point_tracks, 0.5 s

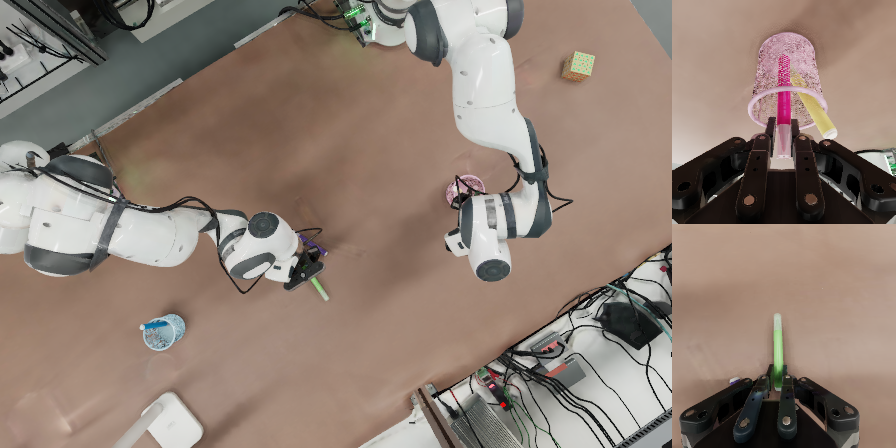R -87 135 1362, 22 38 90, -83 56 -3, 14. L 372 -82 1259, 12 -53 84, -98 -21 1, 15. Camera 1382, 0 -4 -100
0: (294.0, 256.9, 1.254)
1: (311.3, 266.4, 1.363)
2: (301.6, 272.9, 1.362)
10: (478.4, 216.5, 1.158)
11: (466.1, 192.5, 1.259)
12: (478.8, 195.2, 1.259)

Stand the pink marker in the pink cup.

0: (293.8, 256.9, 1.252)
1: (309.1, 267.7, 1.360)
2: (303.4, 271.5, 1.359)
10: (477.5, 216.2, 1.160)
11: (467.6, 192.7, 1.261)
12: (475.9, 194.6, 1.260)
